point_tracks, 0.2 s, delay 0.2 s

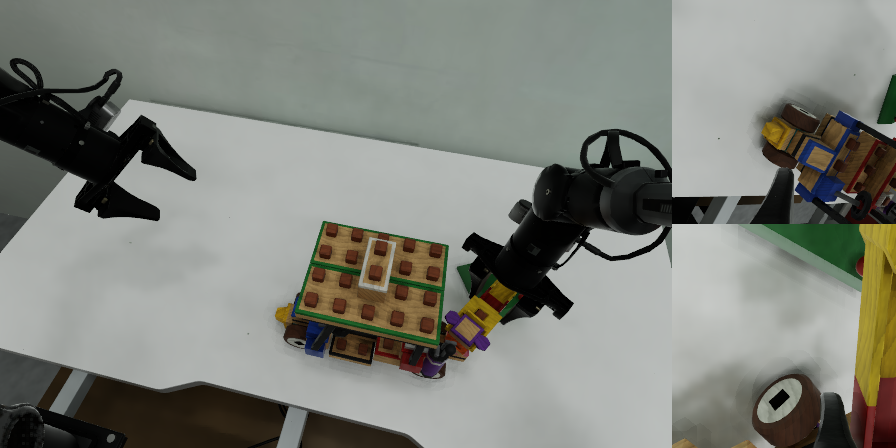R 221 110 584, -12 67 74, 70 58 -42, 46. L -218 -42 539, 64 39 66, 71 -62 -32, 73. Camera 643, 0 -57 -82
0: (533.1, 249.2, 0.496)
1: (473.5, 287.0, 0.598)
2: (513.7, 318.1, 0.570)
10: (69.7, 143.8, 0.460)
11: (189.5, 167.7, 0.524)
12: (147.8, 214.2, 0.554)

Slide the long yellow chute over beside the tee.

0: (532.3, 249.6, 0.496)
1: (474.6, 288.4, 0.597)
2: (510.9, 316.8, 0.572)
10: (69.6, 143.8, 0.460)
11: (189.5, 167.7, 0.524)
12: (147.6, 214.3, 0.554)
